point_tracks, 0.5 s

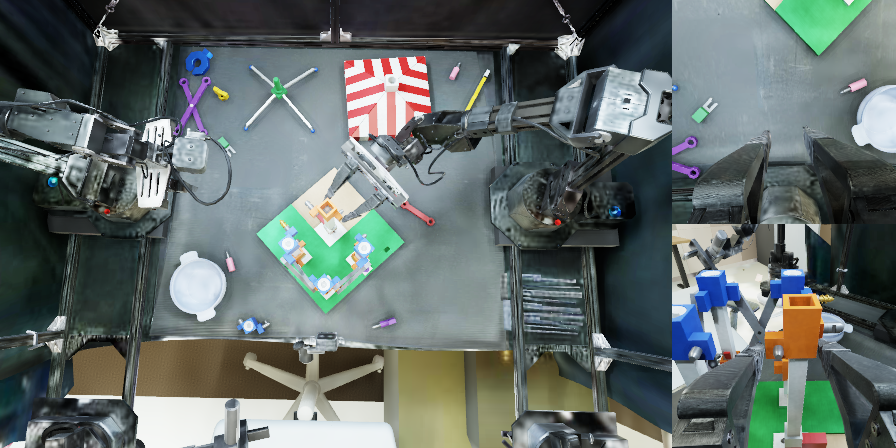R 2 -28 732, -74 67 -9, -68 -73 13, 40. L -270 -84 747, 34 18 92, -2 98 -18, 25. Camera 935, 0 -18 -98
0: (384.2, 165.8, 0.743)
1: (348.0, 220.5, 0.728)
2: (326.0, 197.1, 0.736)
10: (141.7, 158.0, 0.637)
11: (191.0, 190.9, 0.743)
12: (193.2, 167.9, 0.752)

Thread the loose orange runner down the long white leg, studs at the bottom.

0: (381.8, 173.1, 0.785)
1: (340.6, 217.4, 0.773)
2: (333.6, 210.0, 0.775)
10: (141.6, 158.0, 0.637)
11: (191.0, 191.1, 0.743)
12: (193.2, 167.7, 0.752)
